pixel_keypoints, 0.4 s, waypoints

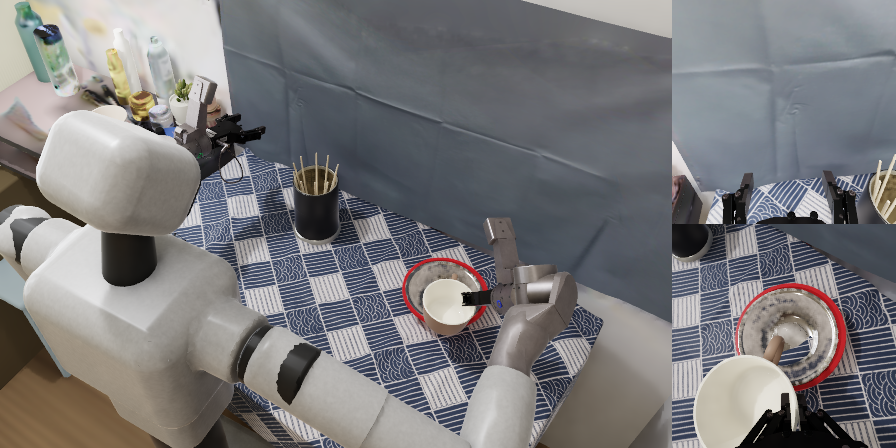R 267 151 1236, -21 18 96, 98 3 21, 7. L -201 -229 1442, 60 -38 70, 78 44 -44, 70. Camera 1154, 0 -68 -73

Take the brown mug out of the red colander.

R661673484626679484636678483
